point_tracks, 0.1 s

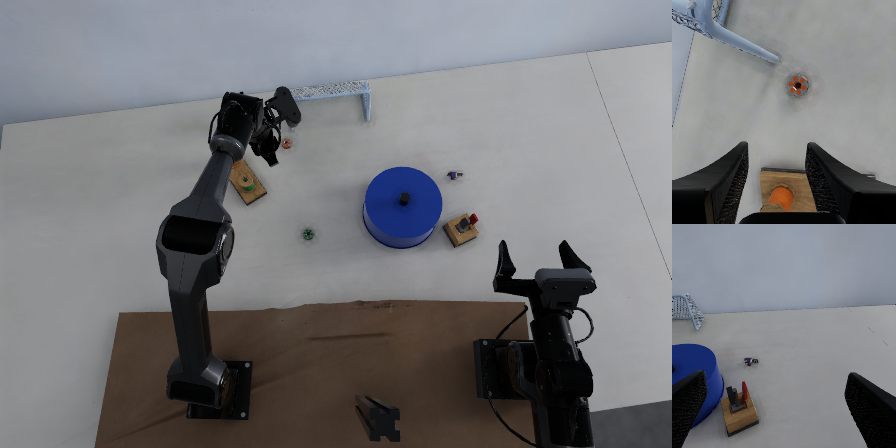R 349 44 805, 1 -82 57, 100 1 0, 100. L -165 -197 1021, -2 -1 100, 45 89 2, 43. Camera 991, -1 -33 -95
0: (551.9, 312.9, 0.737)
1: (500.3, 248.8, 0.805)
2: (568.2, 249.6, 0.805)
10: (253.4, 124.5, 0.901)
11: (268.5, 148.5, 1.021)
12: (255.8, 123.1, 1.020)

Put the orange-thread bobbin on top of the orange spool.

0: (551.9, 312.8, 0.737)
1: (500.3, 248.8, 0.805)
2: (568.3, 249.5, 0.805)
10: (254.6, 123.4, 0.907)
11: (277.8, 143.5, 1.026)
12: (260.5, 121.7, 1.027)
